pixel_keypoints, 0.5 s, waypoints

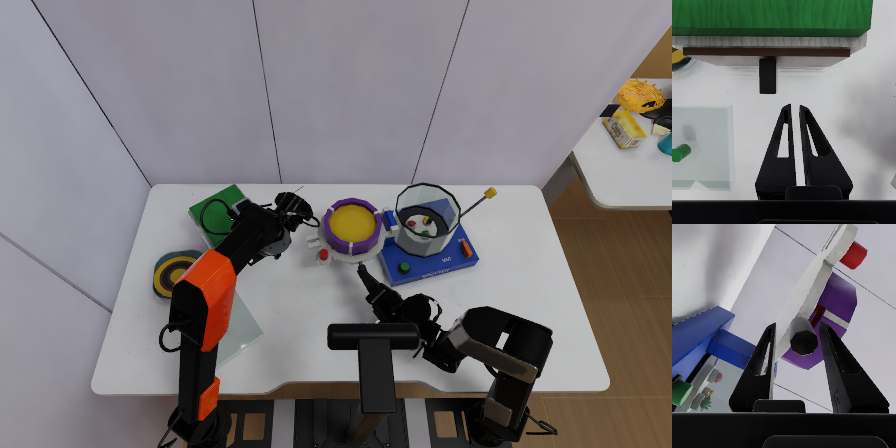R 67 118 901, -54 -62 57, -47 -34 -81, 35. L -182 51 911, -33 12 94, 78 -52 34, 7. Camera 943, 2 -53 -85

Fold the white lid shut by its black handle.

R558628502528573486524571517 L421589472419570476403584472
